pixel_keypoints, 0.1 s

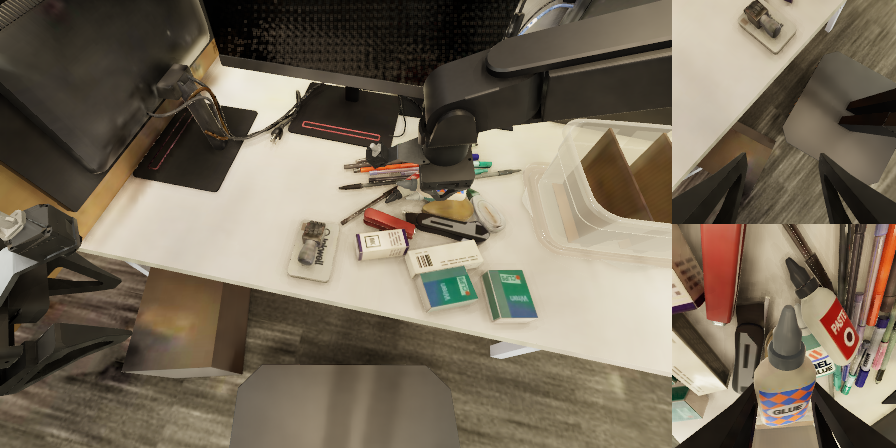R 167 -63 481, 23 42 88, 7 -91 42, 40. L -218 82 288, 43 23 88, 49 75 -44, 56. Base. Camera 461, 0 -50 -87

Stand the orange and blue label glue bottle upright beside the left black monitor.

R604349467587440497587424463 L104632501284685497270575504
